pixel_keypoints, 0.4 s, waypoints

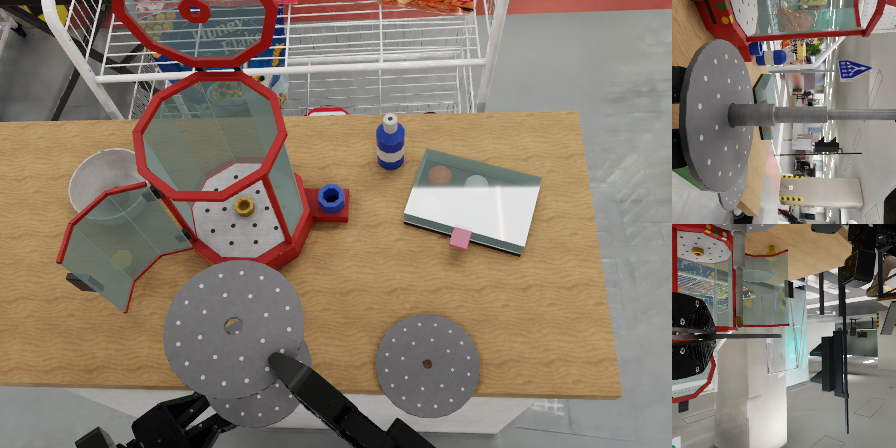R -52 135 589, -77 -54 34, -9 -43 -90, 5. L -100 194 802, 79 -56 25, 61 69 -38, 12. Camera 851, -9 -43 -90

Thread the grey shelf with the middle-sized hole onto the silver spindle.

R528835501431714495427708503 L346811501428731504420713498
